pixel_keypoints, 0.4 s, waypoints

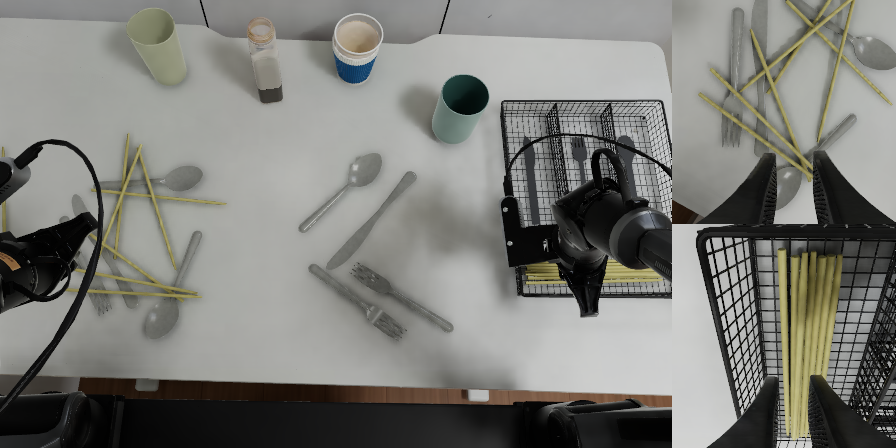R 333 60 807, 30 33 90, 1 -94 34, 14. L -317 36 665, -3 -11 99, 80 -60 -5, 18. Camera 845, 2 -33 -94

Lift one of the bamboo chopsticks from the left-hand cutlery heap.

R748519482741574486738542484 L186538572247522563230555558
